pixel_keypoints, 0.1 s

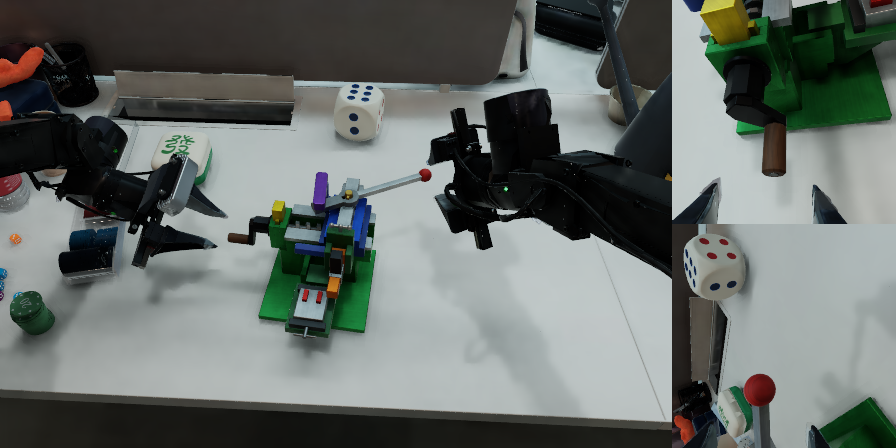R 134 -58 680, -30 -10 95, 24 95 18, 46. L -173 6 721, 85 35 38, -15 87 -46, 47. Camera 616, 0 -68 -73

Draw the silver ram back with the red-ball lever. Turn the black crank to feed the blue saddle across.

R655434497596390496607467498 L290459499371537499382478496
